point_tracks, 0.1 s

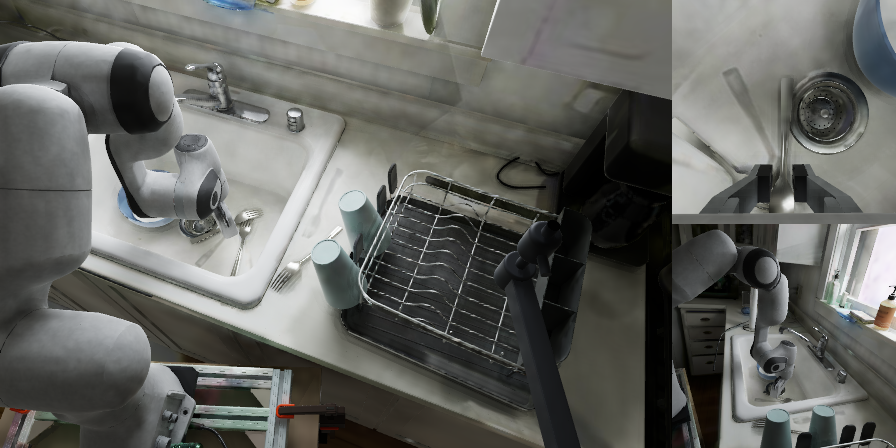R -302 -18 1150, 0 54 84, -50 -73 47, 17. Camera 848, 0 -51 -86
0: (209.8, 189.3, 1.049)
1: (223.6, 222.2, 1.141)
2: (218.3, 212.1, 1.158)

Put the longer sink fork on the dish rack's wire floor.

0: (213.7, 186.8, 1.046)
1: (227.3, 219.2, 1.140)
2: (221.9, 208.5, 1.157)
